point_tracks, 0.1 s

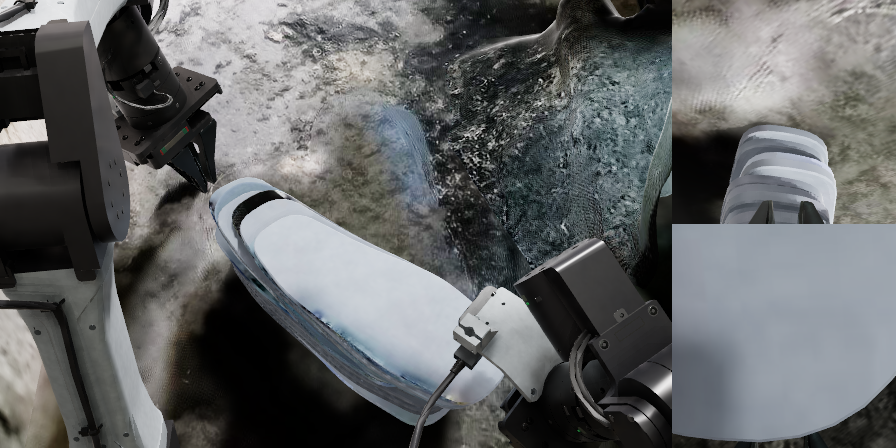R 153 150 721, -22 26 94, 64 -69 34, 17. L -130 -46 849, 32 65 69, 63 -69 36, 10. Camera 800, -5 -48 -87
0: (598.6, 398.4, 0.608)
1: (511.4, 426.5, 0.715)
2: (537.1, 391.8, 0.727)
10: (141.1, 80.0, 0.767)
11: (210.7, 165.6, 0.855)
12: (189.3, 186.3, 0.844)

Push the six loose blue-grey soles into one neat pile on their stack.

0: (593.7, 394.4, 0.608)
1: (507.1, 422.6, 0.715)
2: (532.5, 388.5, 0.727)
10: (141.9, 80.9, 0.765)
11: (211.2, 166.8, 0.853)
12: (190.1, 187.2, 0.842)
